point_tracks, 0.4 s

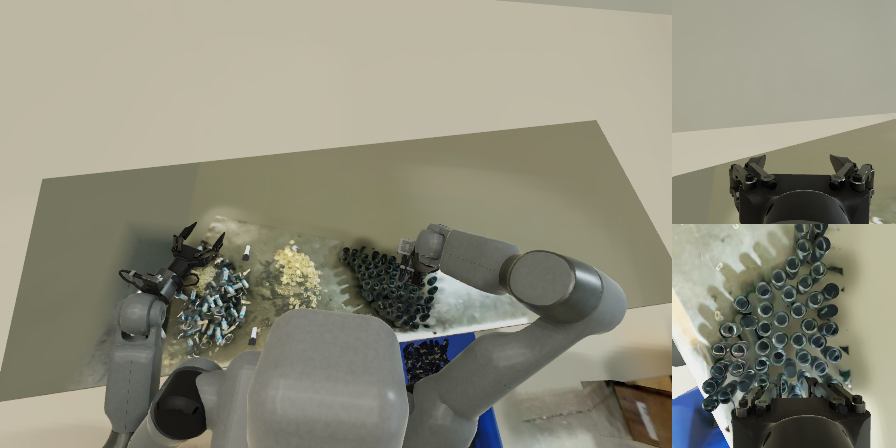R 230 170 1136, -2 41 91, 27 -87 40, 29. L -354 13 1034, 32 -71 63, 94 31 -14, 89. Camera 1190, 2 -42 -91
0: (419.5, 267.5, 1.027)
1: (409.3, 286.9, 1.126)
2: (412.4, 272.0, 1.146)
10: (184.8, 261.9, 0.959)
11: (227.2, 234.8, 1.027)
12: (192.3, 222.8, 1.042)

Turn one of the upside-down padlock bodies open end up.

0: (418.9, 268.4, 1.032)
1: (408.9, 287.6, 1.132)
2: (411.9, 273.0, 1.151)
